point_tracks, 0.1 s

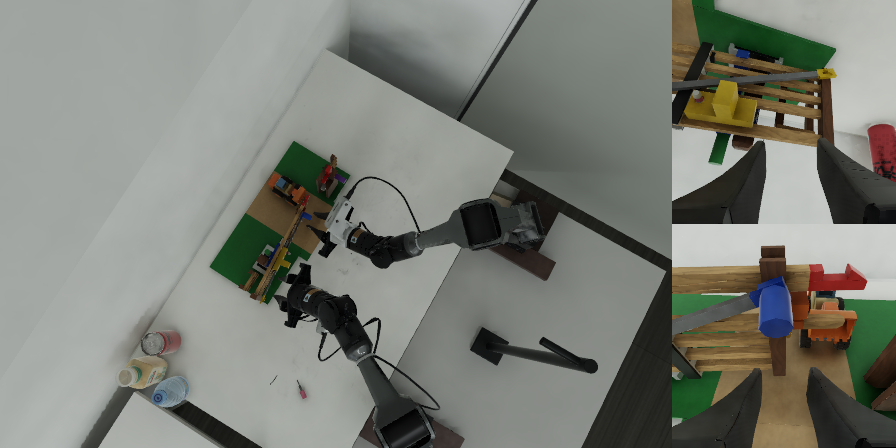R -52 -4 1394, -76 -33 55, 49 -85 17, 30. L -127 151 1275, -59 -12 80, -27 96 -5, 34. Camera 1440, 0 -17 -99
0: (352.4, 238.9, 1.328)
1: (310.9, 230.8, 1.390)
2: (320.6, 214.2, 1.398)
10: (309.8, 300.3, 1.179)
11: (278.4, 299.6, 1.274)
12: (284.8, 277.2, 1.277)

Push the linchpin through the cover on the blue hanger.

0: (354.7, 240.3, 1.321)
1: (312.8, 231.7, 1.382)
2: (322.7, 214.9, 1.390)
10: (304.4, 311.9, 1.185)
11: (277.2, 314.3, 1.284)
12: (280.0, 291.0, 1.285)
